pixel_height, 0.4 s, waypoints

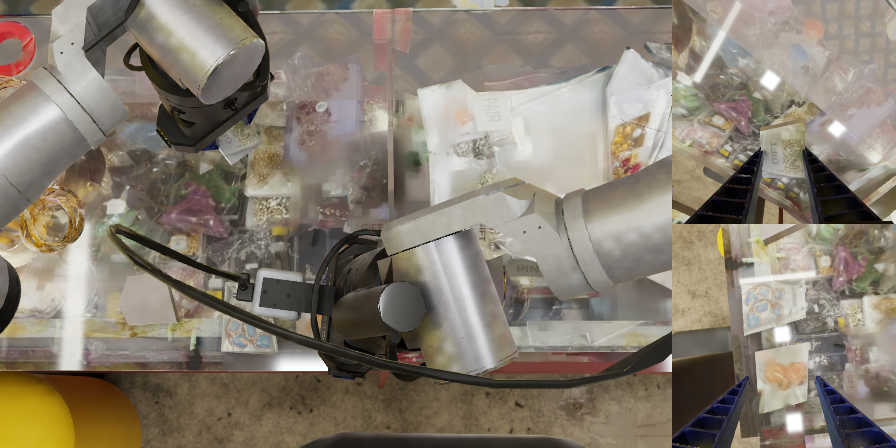R -44 856 113, -42 91 5, 11 -1 99, 67. L -149 852 313, -5 100 8, 78 -1 63, 39. Camera 893, -4 97 24, 100 4 0

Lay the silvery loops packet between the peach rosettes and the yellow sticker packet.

R438275085497522497501 L276179061499525500485
